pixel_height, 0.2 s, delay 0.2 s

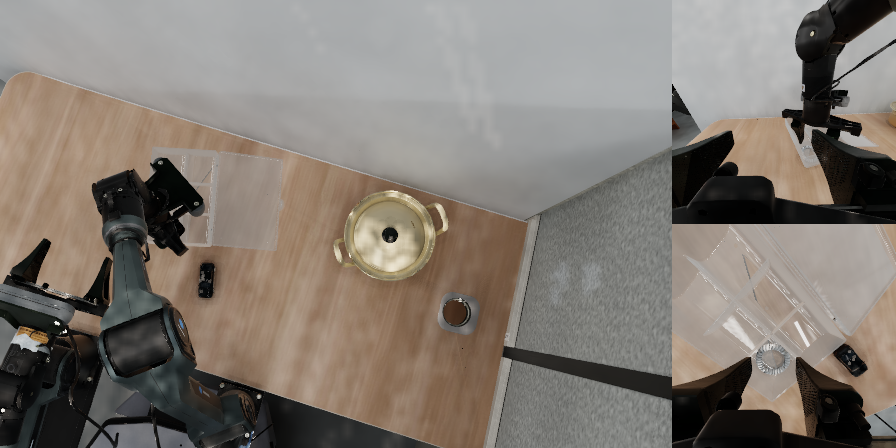R -317 1074 167, 1 100 -2, 67 -3 -74, 54. L -430 962 95, 27 20 94, 96 4 -29, 100. Camera 1121, 0 99 15, 100 0 0

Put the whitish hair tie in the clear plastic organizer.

R156217103514500492499 L075256159
